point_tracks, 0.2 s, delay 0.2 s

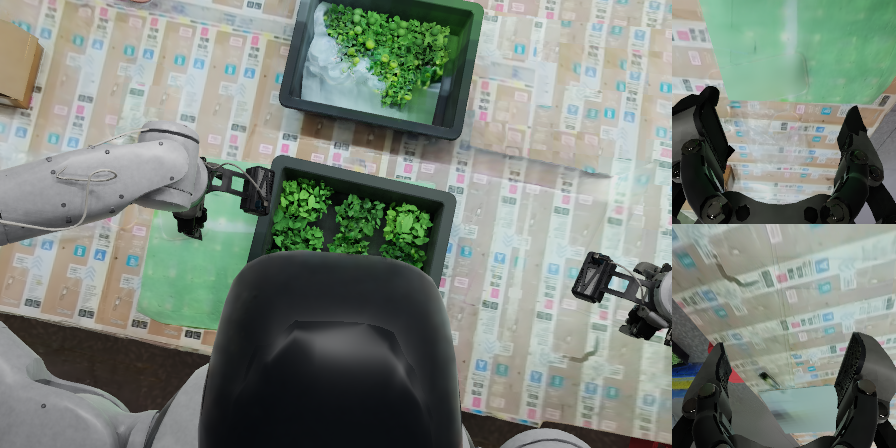R 461 122 1109, 0 16 99, 44 -89 14, 90. L -212 -30 1134, 0 16 99, -11 98 -16, 90. Camera 1276, 0 -16 -99
0: (672.4, 299.2, 0.990)
1: (622.8, 336.2, 1.101)
2: (650.1, 271.8, 1.116)
10: (185.3, 189.3, 1.016)
11: (196.2, 239.6, 1.126)
12: (206.2, 171.2, 1.143)

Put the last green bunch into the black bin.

done
